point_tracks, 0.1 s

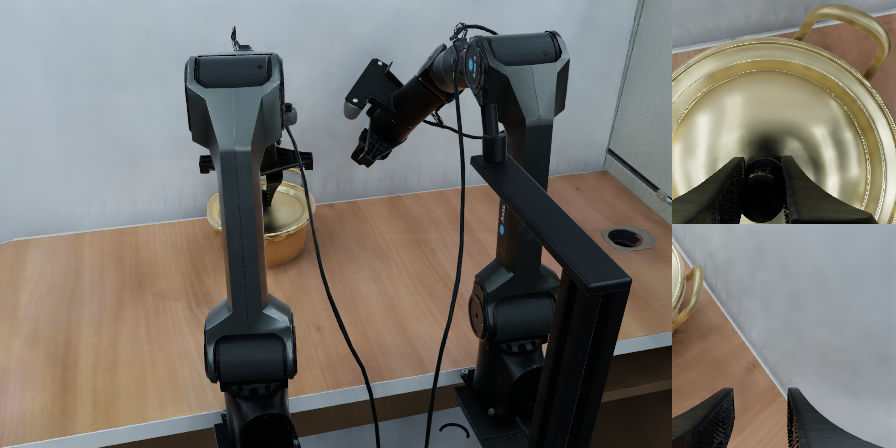R 44 -121 1249, -49 39 78, 42 -67 61, 32. L -117 -42 1193, -1 69 72, 100 -5 6, 22. Camera 693, 1 -85 -53
0: (404.9, 111.2, 1.156)
1: (356.7, 158.9, 1.234)
2: (369.7, 139.2, 1.265)
10: (255.0, 136.4, 1.106)
11: (273.8, 195.9, 1.194)
12: (246.3, 197.1, 1.191)

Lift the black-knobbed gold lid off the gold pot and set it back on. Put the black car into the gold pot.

0: (406.1, 111.4, 1.159)
1: (358.2, 158.4, 1.237)
2: (371.2, 139.0, 1.268)
10: (255.7, 139.7, 1.109)
11: (280.3, 198.4, 1.198)
12: (240.0, 199.7, 1.194)
